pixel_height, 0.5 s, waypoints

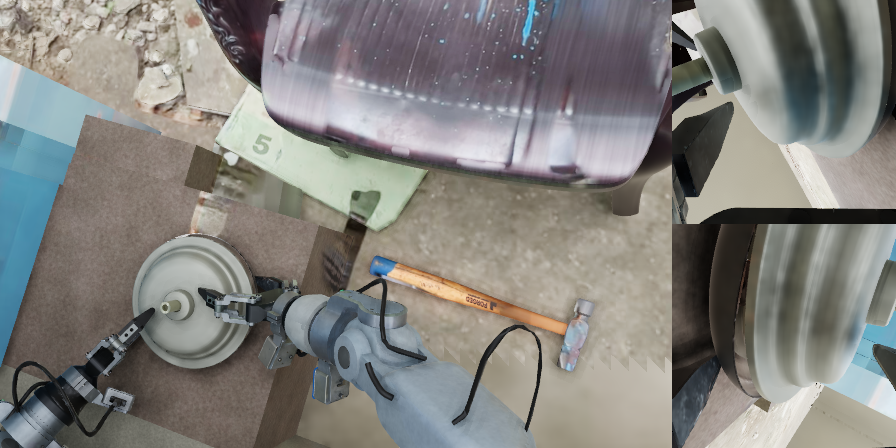R -433 1020 15, -85 43 29, -50 -85 -18, 96. L -553 1020 -27, 57 43 70, -50 86 -11, 94. Camera 1071, -25 96 9, 97 26 0

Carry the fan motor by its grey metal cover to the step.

R246288058500500499505 L127328058499500503507
